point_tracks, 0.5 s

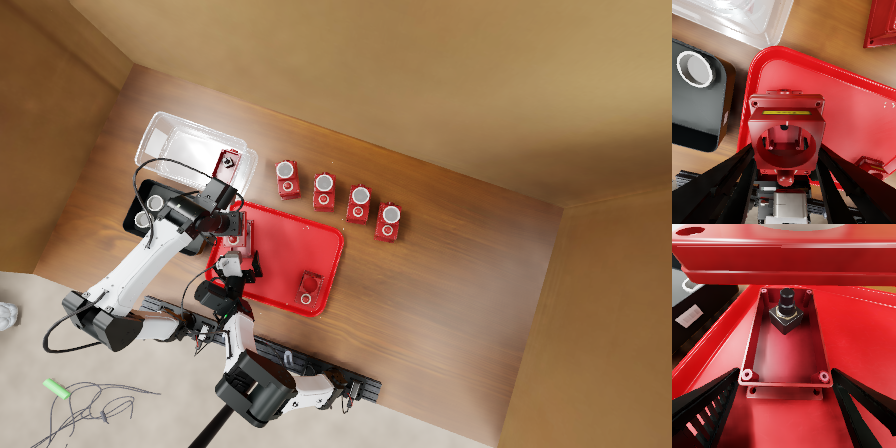R -308 102 923, -1 -75 67, 100 -2 -1, 92. L -308 8 828, 0 11 99, 100 -2 0, 56. Camera 944, 0 -11 -99
0: (234.2, 287.5, 0.843)
1: (225.7, 255.2, 0.923)
2: (259.5, 254.4, 0.922)
10: (214.2, 221.8, 0.709)
11: (244.8, 226.4, 0.828)
12: (219.1, 226.9, 0.828)

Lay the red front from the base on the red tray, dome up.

0: (230.0, 292.5, 0.806)
1: (220.4, 257.9, 0.883)
2: (256.4, 257.2, 0.885)
10: (214.2, 218.6, 0.711)
11: (242.8, 224.0, 0.830)
12: (220.8, 224.3, 0.830)
